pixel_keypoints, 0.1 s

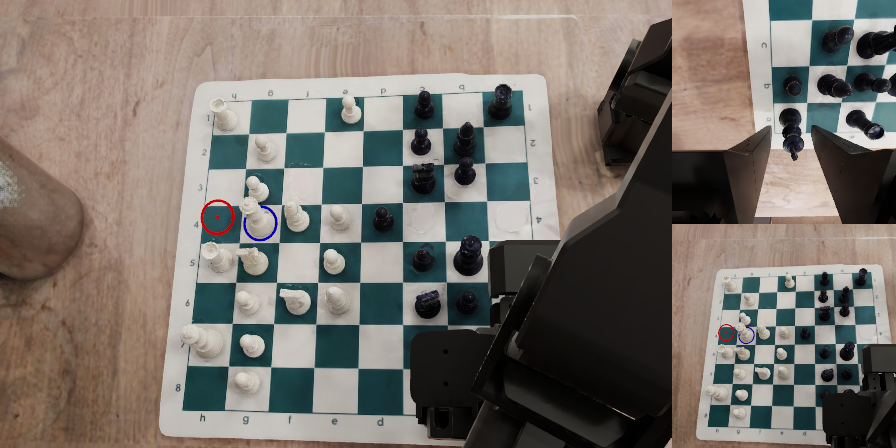R 146 128 503, 13 35 93, 5 -94 34, 37. Camera 575, -13 -34 -93

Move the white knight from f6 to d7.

R717715500692800501688697498
